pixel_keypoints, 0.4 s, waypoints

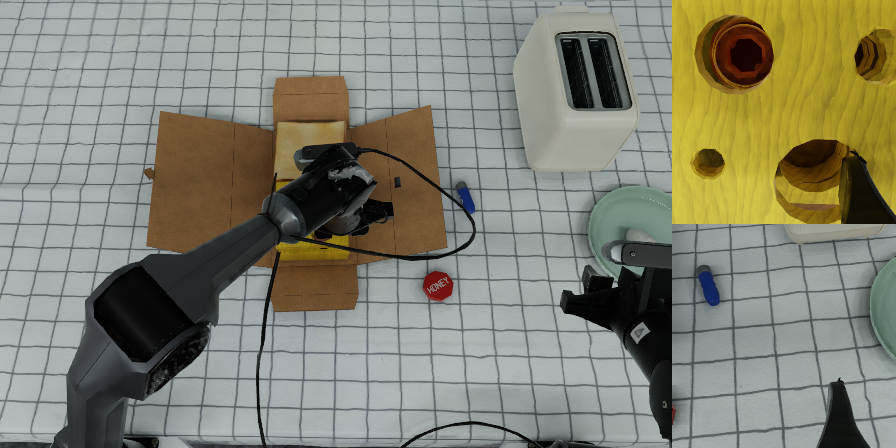R 328 65 696, 7 -37 93, 100 9 -4, 36. L 6 5 858, 0 26 97, 100 -9 2, 23. Camera 857, 0 -39 -92

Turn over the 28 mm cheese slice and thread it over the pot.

R812660500744576500794583500 L504474505511508504499510505
